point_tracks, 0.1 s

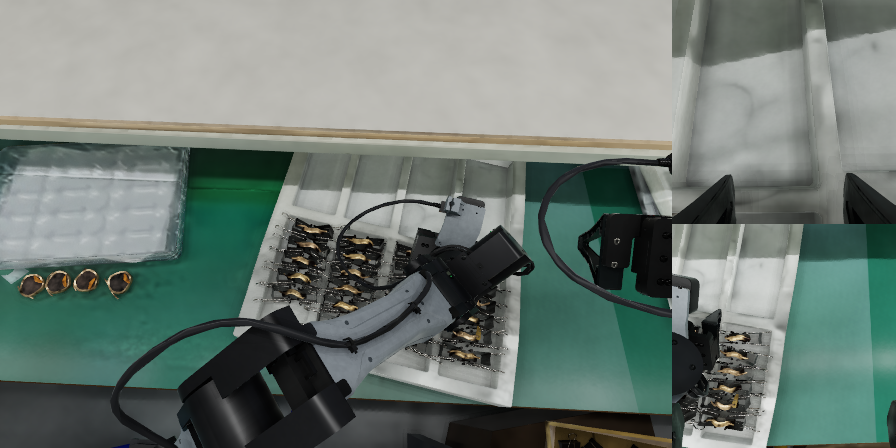R 308 22 407, 4 -9 100, 100 5 -4, 98. L 180 28 680, 16 -34 93, 97 23 -8, 55. Camera 708, 0 -40 -92
0: (755.7, 269.5, 0.288)
1: (578.5, 242.8, 0.409)
2: (696.9, 248.3, 0.405)
10: (448.7, 272.1, 0.568)
11: (463.0, 245.8, 0.677)
12: (419.5, 235.5, 0.683)

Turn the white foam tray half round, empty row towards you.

10: (461.1, 264.1, 0.575)
11: (474.5, 236.4, 0.681)
12: (431.7, 226.6, 0.687)
